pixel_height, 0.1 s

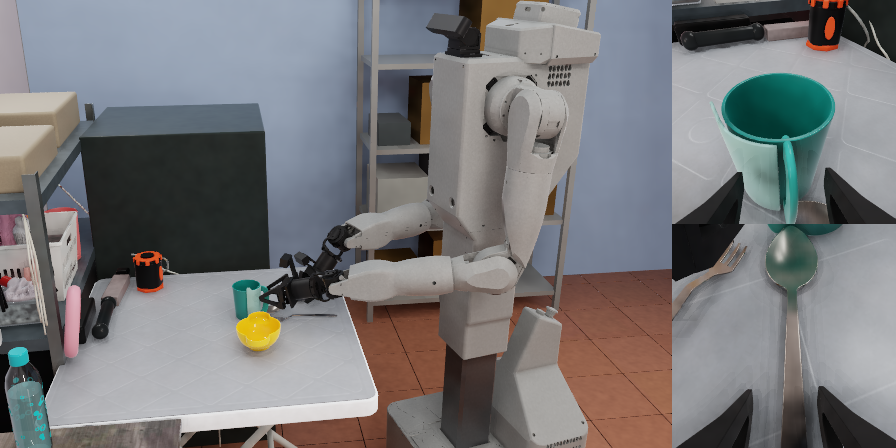R -96 911 1859, -55 73 -41, -60 1 80, 40. L -198 855 1763, -94 26 24, 24 0 97, 50. Camera 931, 0 34 94, 100 0 0

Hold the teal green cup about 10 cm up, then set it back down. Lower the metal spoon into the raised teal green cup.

R304299012501500500500 L266294074500499500457
